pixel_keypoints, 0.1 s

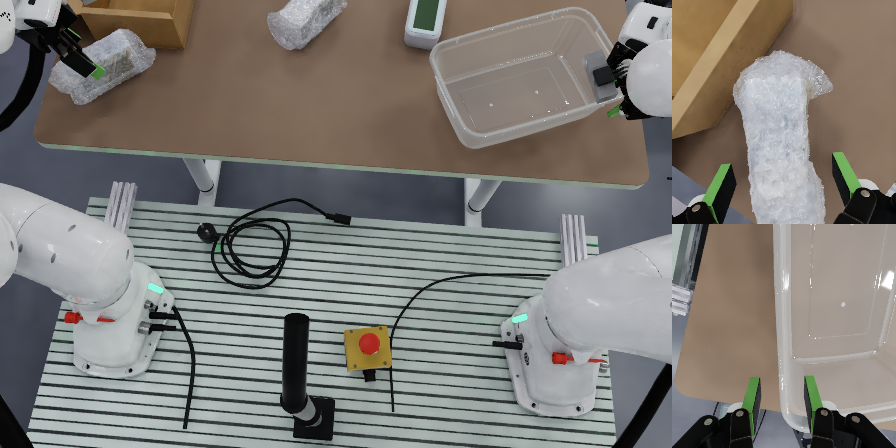R 490 -223 986, -7 19 98, -30 -94 16, 43. L -466 -312 1041, 23 17 96, 61 75 -27, 88. Camera 948, 1 -35 -94

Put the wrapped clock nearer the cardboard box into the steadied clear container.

R809273519775340517762297516 L216213521274286520248233518
